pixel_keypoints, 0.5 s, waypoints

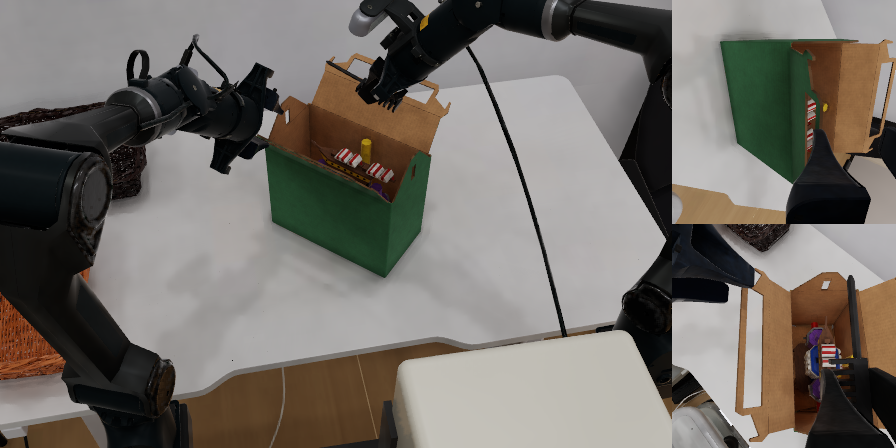R 51 -183 978, -52 29 80, 50 -65 57, 23. L -96 -132 996, 35 1 94, 42 -89 -14, 42. Camera 989, 0 -64 -77

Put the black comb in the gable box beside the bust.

R564252576515341566522332554 L385345505438336506419402503
